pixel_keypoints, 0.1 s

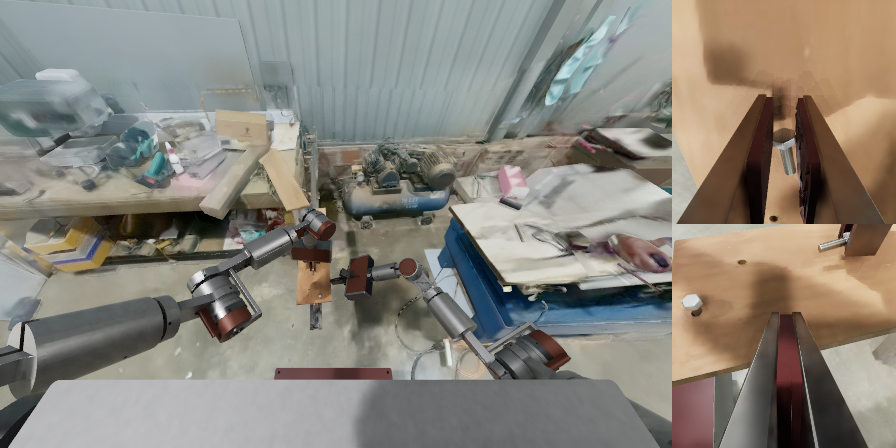R -7 222 879, -80 28 53, 17 -74 65, 0. L -93 177 932, -2 68 73, 100 7 -4, 9. Base. Camera 1640, 1 -67 -75

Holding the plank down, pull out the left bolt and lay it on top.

R525579500498589500499583500 L476538502479565502475564501
